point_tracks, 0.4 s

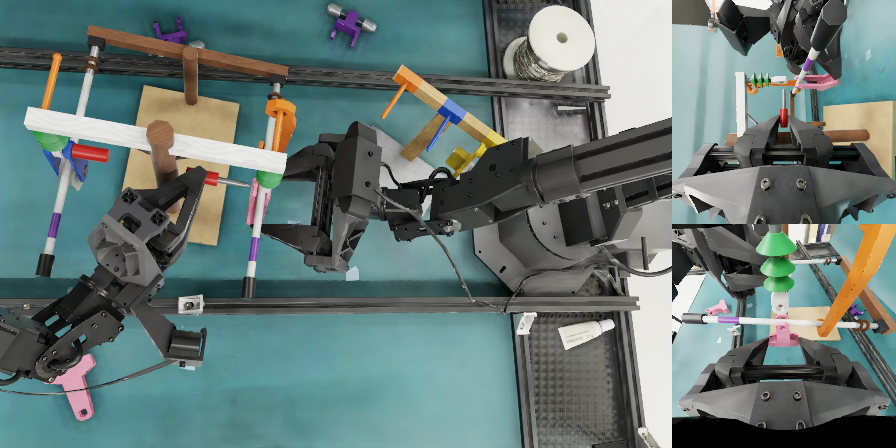R -79 -26 682, -96 -3 27, 10 -96 26, 53. L -141 -40 594, 57 -72 40, -24 31 92, 12. Camera 758, 22 -22 -95
0: (369.4, 203.9, 0.649)
1: (263.0, 232.4, 0.672)
2: (271.4, 171.9, 0.691)
10: (108.6, 274.8, 0.547)
11: (194.5, 190.0, 0.609)
12: (195.3, 177.9, 0.580)

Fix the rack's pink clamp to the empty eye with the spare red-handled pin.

0: (372.4, 202.0, 0.640)
1: (265.1, 225.6, 0.665)
2: (272.3, 174.8, 0.680)
10: (108.9, 271.7, 0.546)
11: (194.6, 184.6, 0.603)
12: (195.0, 177.0, 0.585)
